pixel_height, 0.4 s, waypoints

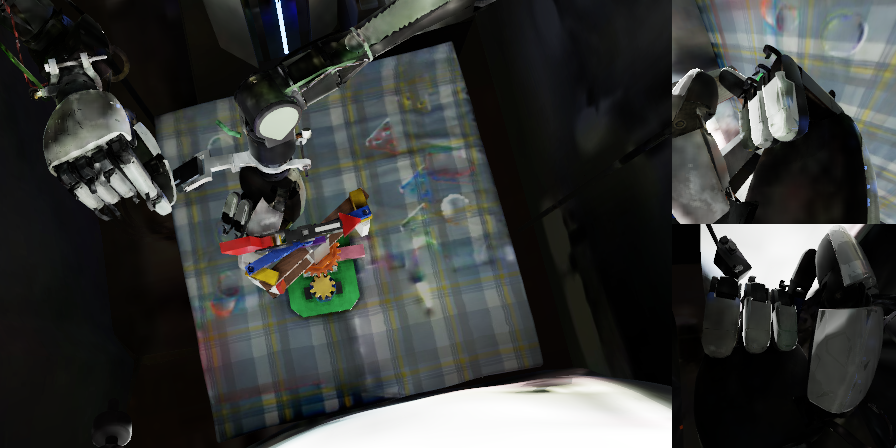R -193 814 190, 89 31 -33, -4 78 63, 4, tips 40 88 68, 40 58 73, 22 77 8, 37 76 -6, 51 75 -20. L -112 969 140, 15 19 -97, -1 98 19, 4, tips 44 -83 64, 42 -51 66, 27 -70 9, 41 -69 -5, 55 -66 -17. Camera 1104, 0 98 20, 100 0 0

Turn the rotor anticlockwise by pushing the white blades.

R166203289500500500498t500501500i500499500 L255273133499492500498t500500500i500500500
